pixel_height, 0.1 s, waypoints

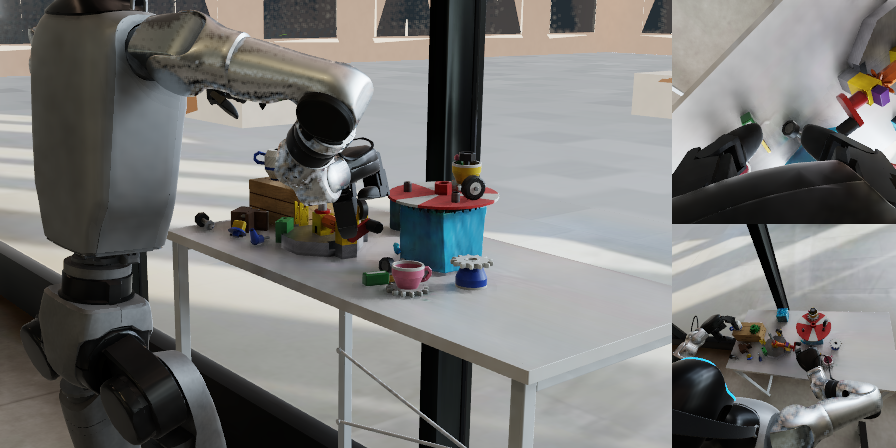R 23 290 1267, 13 93 35, 2 -36 93, 32, tips -26 58 125, -26 97 118, -53 38 50. L -136 163 1525, 35 80 -48, 93 -27 24, 36, tips 22 60 122, 25 102 125, 50 39 48. Camera 372, 0 22 97, 100 -1 0

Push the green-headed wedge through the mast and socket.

R353240062487486457506t500501500i500499500m500500500 L250109209500500501506t500500500i500499500
